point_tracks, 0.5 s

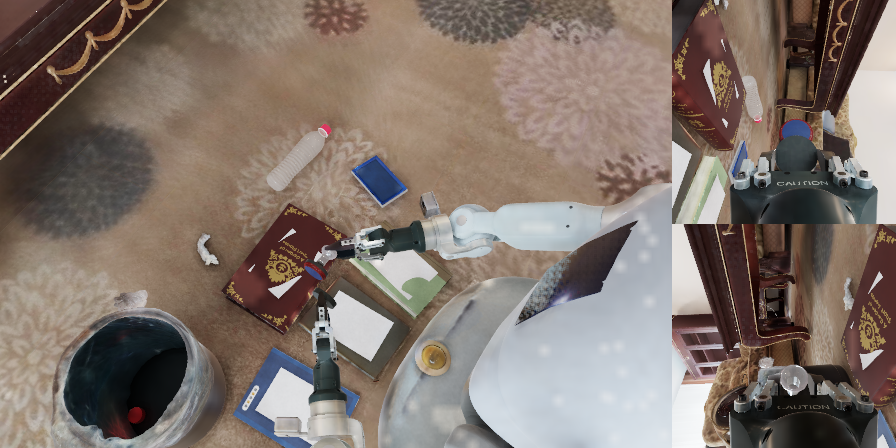R -10 56 976, -99 17 -2, 6 49 87, 33. L -26 151 926, -7 -87 50, -7 -49 -87, 51. Camera 1100, 0 -45 -90
0: (388.5, 241.8, 0.978)
1: (330.1, 245.7, 0.953)
2: (332.0, 257.0, 0.999)
10: (325.9, 363.8, 0.867)
11: (320.7, 295.0, 0.895)
12: (324.3, 307.8, 0.957)

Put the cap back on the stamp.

0: (388.6, 241.9, 0.978)
1: (330.4, 247.3, 0.959)
2: (331.8, 255.7, 0.993)
10: (311.8, 348.6, 0.879)
11: (307.8, 282.2, 0.912)
12: (311.3, 293.9, 0.965)
